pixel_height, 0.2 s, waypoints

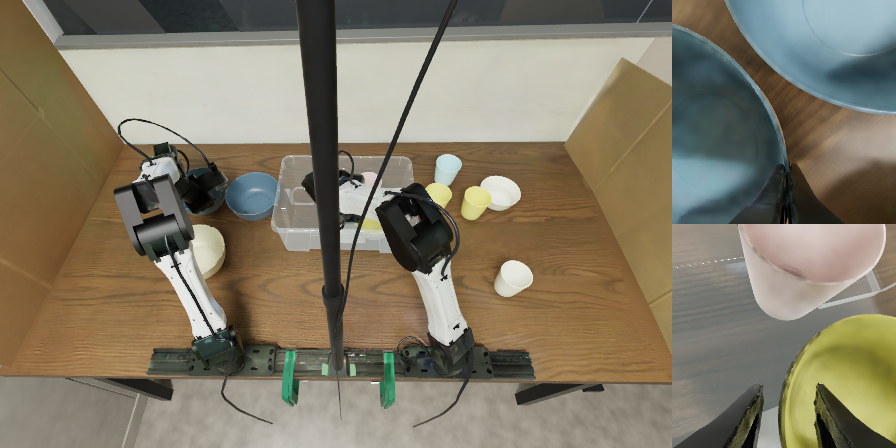R 42 809 604, 36 76 54, 92 -19 -34, 29. L -398 815 634, 16 93 33, 63 16 -76, 3. Camera 882, -2 83 56, 100 2 0

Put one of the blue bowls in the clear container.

R353197116506500505501 L207199083503500501497
